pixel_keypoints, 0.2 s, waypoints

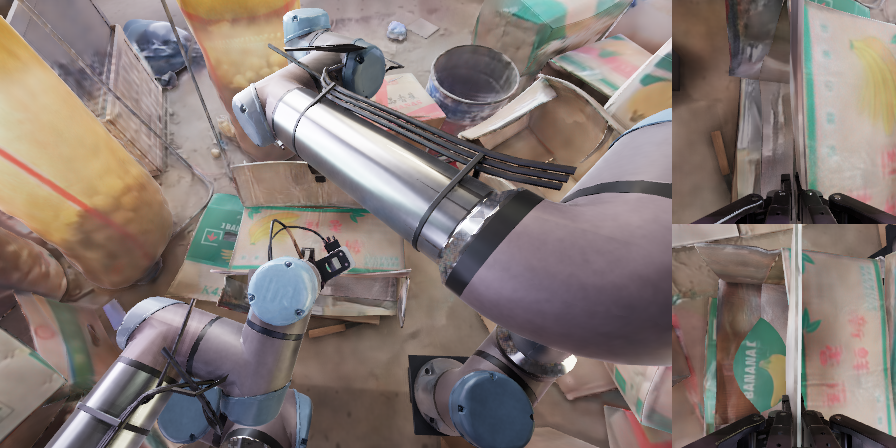R -39 -115 667, 3 68 74, -8 73 -67, 6. L -57 122 620, 2 15 99, 3 -99 15, 6. Camera 945, -1 -42 -91

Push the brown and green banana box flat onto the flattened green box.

R470362506476427500476433508 L456584503466573501466586503
